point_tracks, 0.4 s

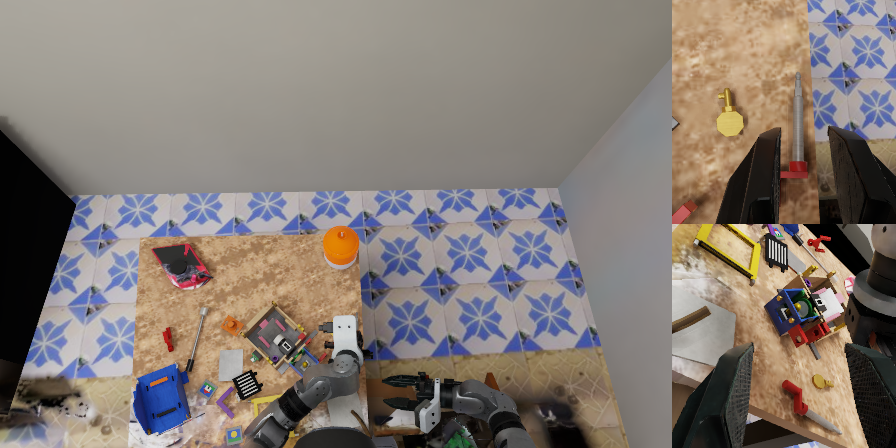R 109 351 965, -96 2 27, -10 -96 -28, 43. L 38 247 1056, 13 -27 95, 99 -7 -15, 21. Camera 1146, 2 -44 -90
0: (447.2, 396.8, 0.932)
1: (389.2, 405.0, 0.974)
2: (387.2, 379.1, 0.956)
10: (347.1, 361.2, 0.942)
11: (361.6, 331.7, 1.053)
12: (343.7, 332.3, 1.059)

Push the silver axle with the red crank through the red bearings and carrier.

0: (447.3, 396.6, 0.932)
1: (389.3, 404.9, 0.974)
2: (387.2, 378.8, 0.956)
10: (356.8, 362.0, 0.992)
11: (366.8, 333.5, 1.105)
12: (349.3, 334.4, 1.109)
